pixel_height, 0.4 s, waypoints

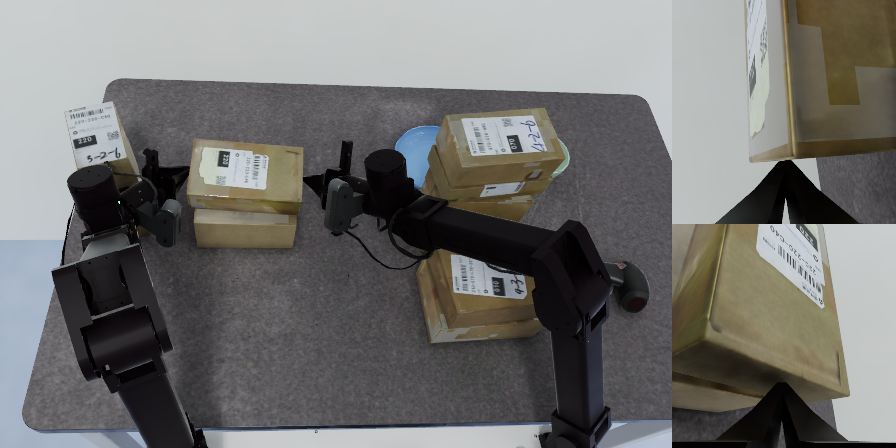R 34 759 584, -78 36 51, 3 -79 61, 0. L -183 749 577, 52 22 82, -10 98 -19, 0. Camera 911, 9 84 54, 99 -11 0

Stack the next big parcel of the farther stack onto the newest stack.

R305180156501497502500 L189171163500503499500
